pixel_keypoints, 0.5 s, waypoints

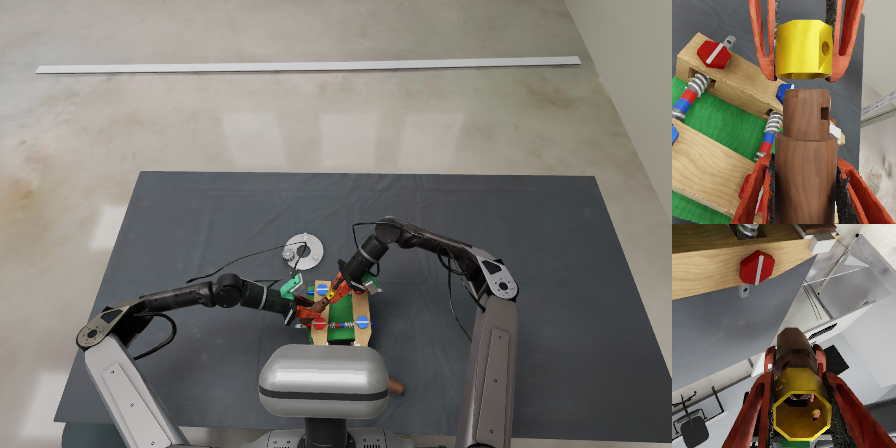R -7 184 1000, -58 77 26, 24 47 -85, 26. L -57 227 1009, 87 29 40, 22 49 -84, 29. Camera 1212, -2 -50 -87

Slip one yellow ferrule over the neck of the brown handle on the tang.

R525555500495602489497609511 L436614500479632512478625488
